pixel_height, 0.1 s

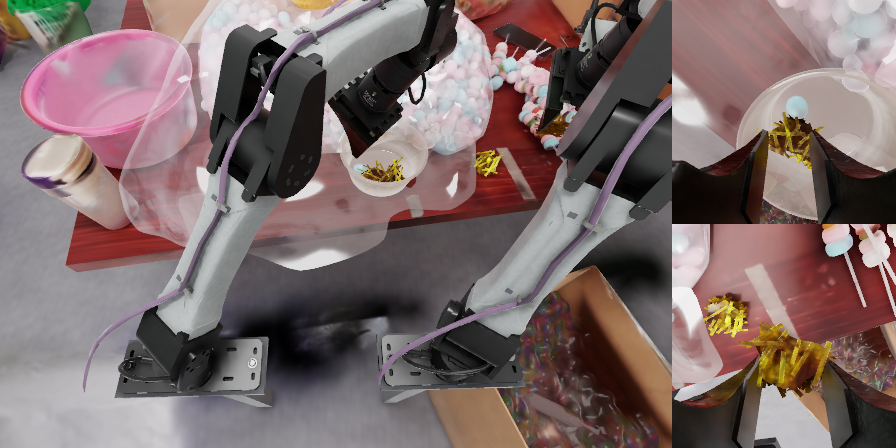R 383 440 449, 7 95 31, 97 1 -24, 47. L 50 475 434, -39 90 19, 62 10 78, 34. Camera 564, 1 87 50, 100 -1 0

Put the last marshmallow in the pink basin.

R558125123500500500497 L362152061496500503501
